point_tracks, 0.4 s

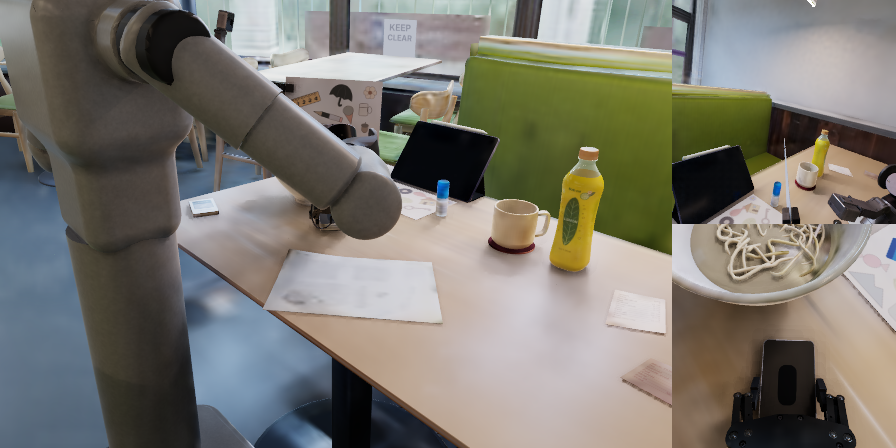R -7 -16 1250, -7 44 90, 99 -4 10, 61. L -103 -304 1285, 98 10 -17, -19 20 -96, 2. Camera 511, 0 -92 -40
0: (336.9, 189.3, 1.142)
1: (314.3, 217.3, 1.245)
2: (351.5, 215.7, 1.254)
10: (238.8, 84.8, 1.306)
11: (288.5, 87.9, 1.275)
12: (291.1, 88.2, 1.296)

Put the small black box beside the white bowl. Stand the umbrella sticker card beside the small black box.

0: (333.4, 176.4, 1.133)
1: (307.7, 206.0, 1.235)
2: (349.4, 204.5, 1.245)
10: (238.8, 84.9, 1.306)
11: (288.6, 88.0, 1.276)
12: (291.0, 88.2, 1.295)
